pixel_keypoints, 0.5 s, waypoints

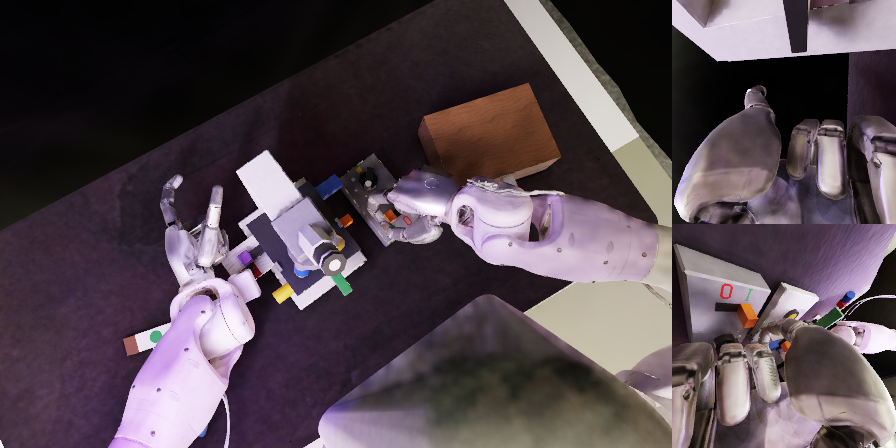R 73 -1 897, -45 39 80, 36 90 -23, 0, tips -48 -92 188, -44 -94 188, -28 -76 100, -9 -79 93, 9 -87 83. L -205 -53 846, 39 -91 12, -71 -21 67, 95, tips -66 44 197, -67 156 197, -23 75 103, -3 77 97, 16 85 87. Camera 952, 0 -20 -98

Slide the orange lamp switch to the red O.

R580457521538494519543510519i500500500
